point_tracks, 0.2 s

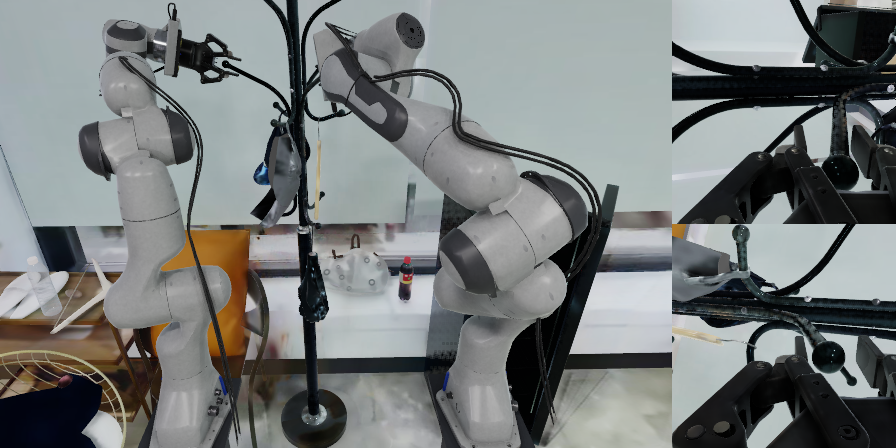R -35 -375 1080, -50 -7 86, -18 -97 -18, 41. L -286 -449 1228, 96 20 17, -26 88 40, 38. Camera 1703, -1 -88 -47
0: (347.2, 62.5, 0.977)
1: (324.3, 87.2, 1.086)
2: (319.8, 62.4, 1.075)
10: (193.2, 55.4, 1.207)
11: (234.4, 77.2, 1.240)
12: (237.8, 56.3, 1.216)

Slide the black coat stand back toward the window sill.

0: (350.3, 64.0, 0.979)
1: (328.2, 88.8, 1.090)
2: (323.8, 63.3, 1.079)
10: (190.6, 55.8, 1.194)
11: (232.0, 79.2, 1.229)
12: (235.8, 56.6, 1.202)
